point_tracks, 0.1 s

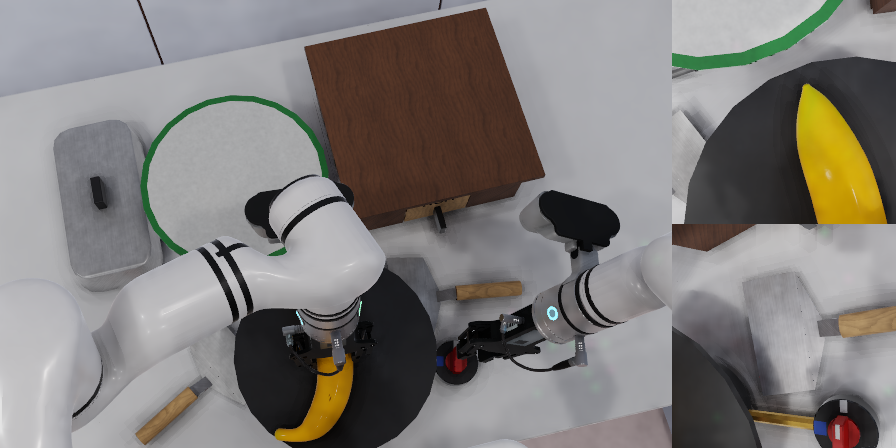R 160 146 959, -43 39 82, 90 18 39, 24. L -3 143 908, 2 42 91, 99 -16 5, 39. Camera 1024, 0 -33 -94
0: (541.6, 321.3, 0.861)
1: (459.5, 349.4, 0.950)
2: (491.4, 353.9, 0.967)
10: (330.2, 321.0, 0.800)
11: (359.8, 351.4, 0.910)
12: (306.0, 360.5, 0.907)

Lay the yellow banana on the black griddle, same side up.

0: (541.6, 321.1, 0.861)
1: (459.3, 349.2, 0.950)
2: (491.4, 353.7, 0.967)
10: (330.2, 321.0, 0.800)
11: (342.1, 354.5, 0.909)
12: (323.9, 357.6, 0.908)
